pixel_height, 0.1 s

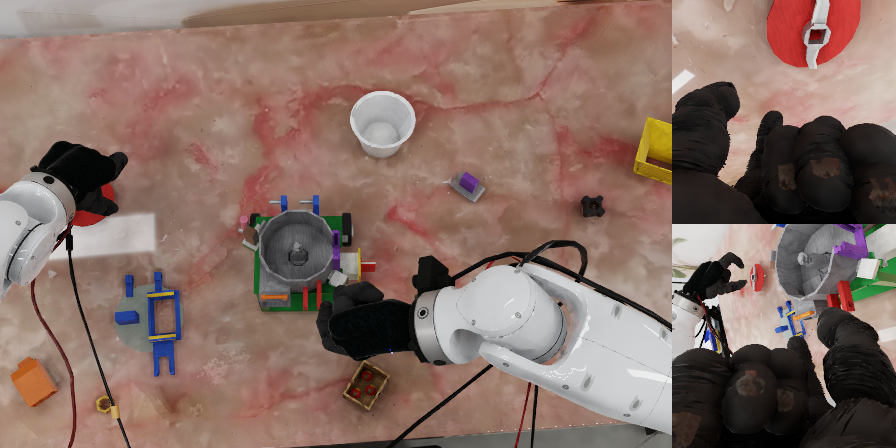R 8 981 256, -17 85 49, 94 -1 33, 23, tips 13 -128 197, 9 -165 196, 8 -122 129, 21 -120 123, 32 -118 111. L -335 1115 462, 34 94 -2, -8 6 100, 33, tips -10 120 190, -10 168 192, -1 122 126, 9 123 120, 18 125 100. Camera 1214, 0 94 35, 100 0 0

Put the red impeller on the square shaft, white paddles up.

R342304233500500500503t500500500i500500500 L082187080502486519505t499499500i500501500m500500500
